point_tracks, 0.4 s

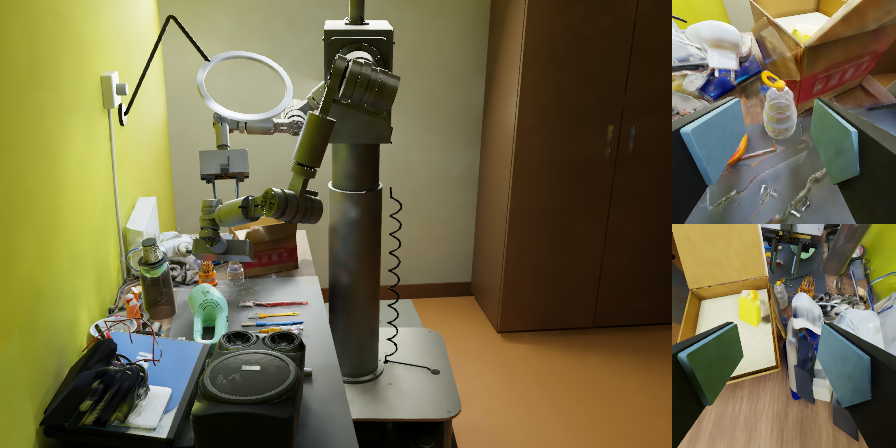R -341 -91 2237, 12 91 -40, -98 6 -17, 59. L -299 98 2051, 5 25 97, 100 3 -6, 51. Base. Camera 883, 0 -94 -34
0: (224.0, 161.1, 2.285)
1: (239.1, 194.3, 2.244)
2: (213.4, 195.5, 2.230)
10: (222.7, 249.4, 1.935)
11: (243.5, 258.8, 2.049)
12: (219.1, 258.1, 2.053)
base: (0.000, 0.000, 0.000)

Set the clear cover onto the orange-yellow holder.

0: (224.0, 161.1, 2.285)
1: (239.3, 194.2, 2.244)
2: (213.2, 195.5, 2.230)
10: (224.7, 253.2, 1.965)
11: (245.4, 262.4, 2.079)
12: (221.0, 261.8, 2.083)
